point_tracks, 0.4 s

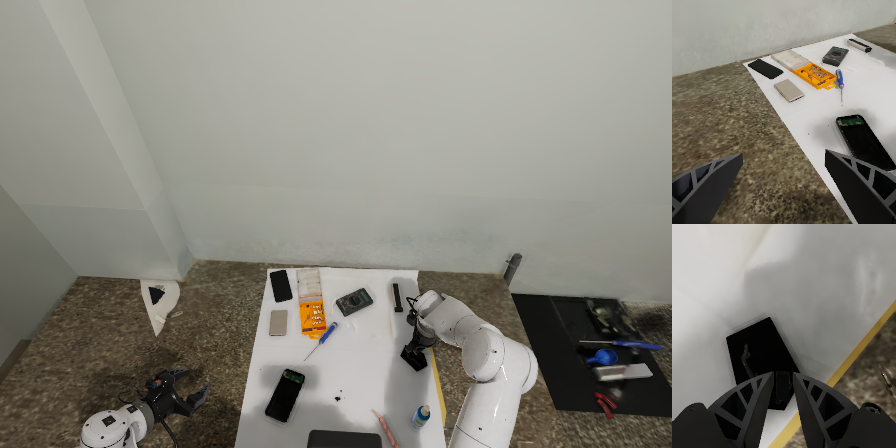R 287 429 1179, -2 70 72, 82 -40 41, 17. L -380 423 946, 37 -9 93, 88 36 -31, 80. Camera 1179, 2 -70 -71
0: (428.1, 334.1, 1.094)
1: (416.8, 353.9, 1.172)
2: (424.8, 347.9, 1.187)
10: (159.1, 404.9, 0.835)
11: (210.2, 389.1, 0.930)
12: (182.5, 370.7, 0.962)

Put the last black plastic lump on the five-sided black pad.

0: (400.3, 336.9, 1.082)
1: (390.0, 355.9, 1.162)
2: (397.6, 349.1, 1.179)
